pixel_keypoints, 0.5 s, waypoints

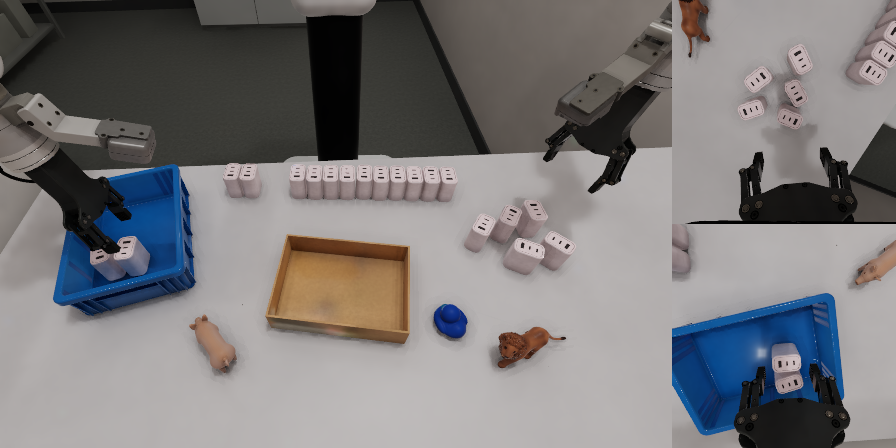R -324 8 517, 19 63 75, 13 74 -66, 57. L 359 -82 531, -13 67 73, -51 -68 53, 72. Camera 510, -2 -61 -79

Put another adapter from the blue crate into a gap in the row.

R222437533292492529276554527 L793309500710394500762448500
